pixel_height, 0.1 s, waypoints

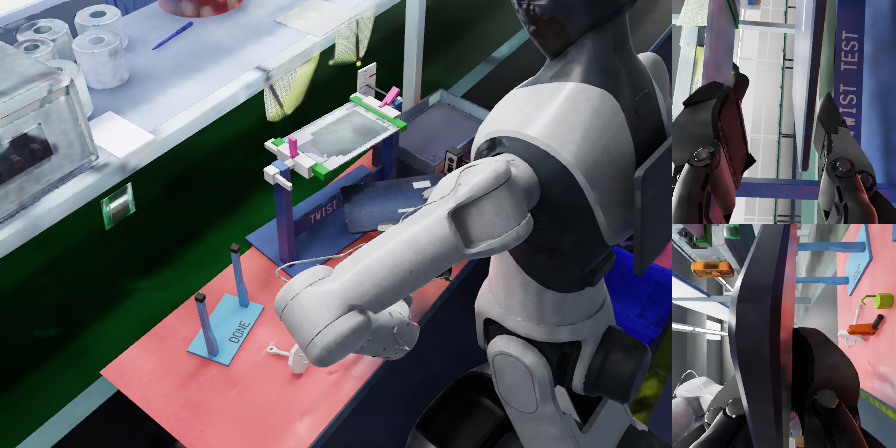R 203 948 1067, -99 2 -14, 2 100 0, 9. L 120 934 936, 9 1 100, 9 100 -2, 36. Camera 1140, 0 69 72, 100 0 0

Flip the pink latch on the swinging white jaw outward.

R431197189500501499491 L389233214500500500499
